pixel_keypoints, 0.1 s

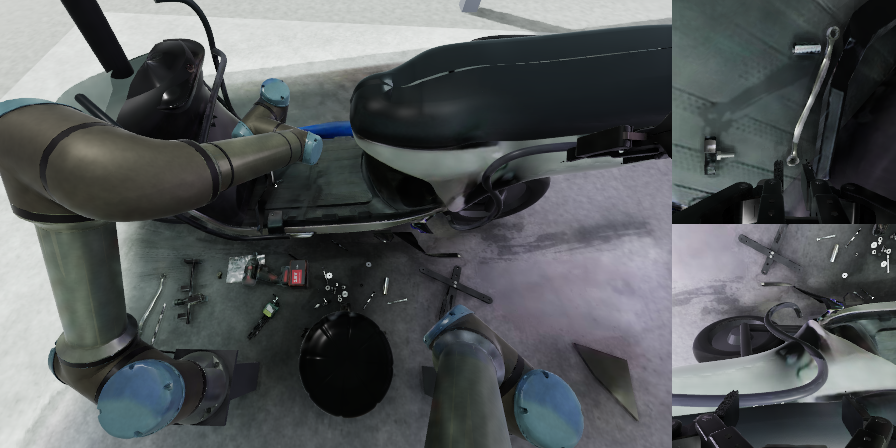R 427 -112 430, 2 -3 100, -100 -2 2, 88. L -243 -259 957, -29 26 92, -85 38 -37, 18. Camera 1131, -1 -45 -89

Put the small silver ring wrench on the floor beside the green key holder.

L436368504427399501440394506
